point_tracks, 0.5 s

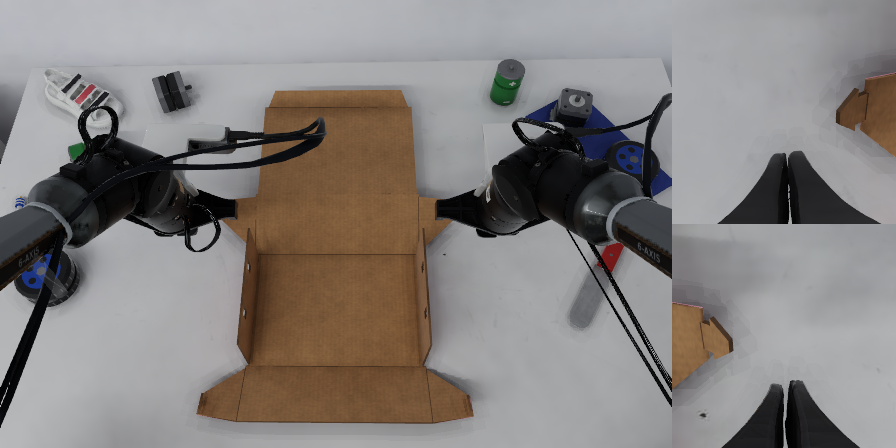R 187 -2 744, 4 19 98, 100 0 -4, 0. L -185 -2 753, 1 19 98, 100 0 -1, 0. Camera 706, -2 -49 -87
0: (511.3, 200.6, 0.626)
1: (479.1, 222.6, 0.744)
2: (495.4, 222.5, 0.744)
10: (159.5, 200.5, 0.635)
11: (196.1, 222.5, 0.753)
12: (180.1, 222.4, 0.753)

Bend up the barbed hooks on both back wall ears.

0: (515.9, 188.9, 0.614)
1: (480.3, 207.2, 0.733)
2: (496.8, 207.2, 0.733)
10: (154.4, 188.9, 0.623)
11: (194.3, 207.0, 0.742)
12: (178.2, 207.1, 0.742)
